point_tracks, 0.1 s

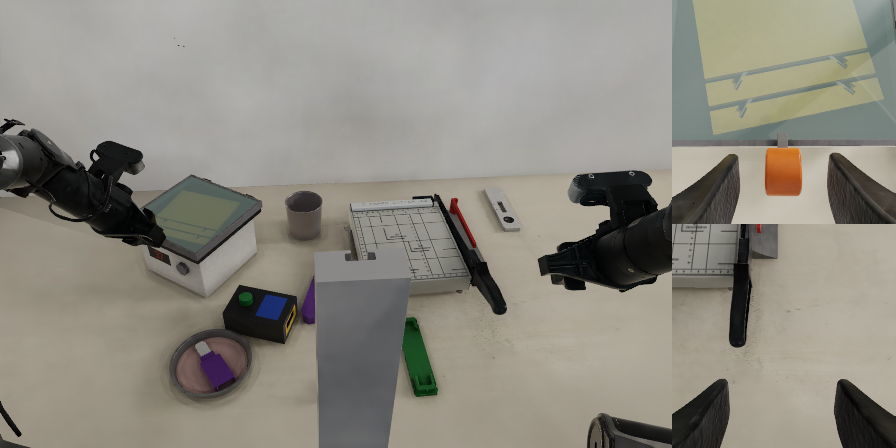R 304 59 644, -6 28 96, 100 -5 8, 56. L -292 13 796, 29 39 88, 86 31 -42, 46. Camera 603, 0 -79 -62
0: (642.4, 248.6, 0.529)
1: (552.3, 273.6, 0.641)
2: (611.2, 269.8, 0.647)
10: (90.1, 198.8, 0.691)
11: (160.4, 239.7, 0.782)
12: (130.2, 226.2, 0.809)

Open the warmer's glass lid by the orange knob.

0: (642.4, 248.6, 0.529)
1: (552.3, 273.5, 0.641)
2: (611.2, 269.8, 0.647)
10: (94.1, 202.9, 0.698)
11: (162.8, 242.2, 0.791)
12: (133.1, 228.6, 0.817)
